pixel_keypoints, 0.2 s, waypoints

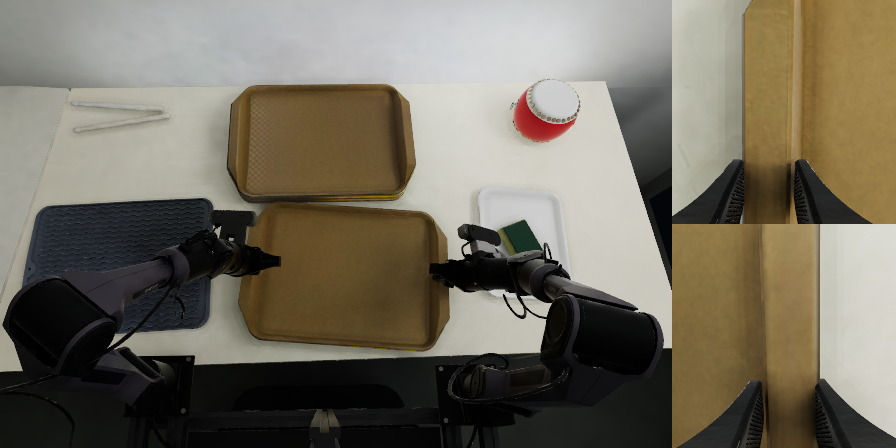R 228 109 918, -41 12 90, 90 22 38, 25. L -183 78 918, 10 13 99, 99 3 -10, 27. Camera 942, 2 -36 -93

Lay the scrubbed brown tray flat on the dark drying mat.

R650570496604570502613572491 L394548492417553494407553491
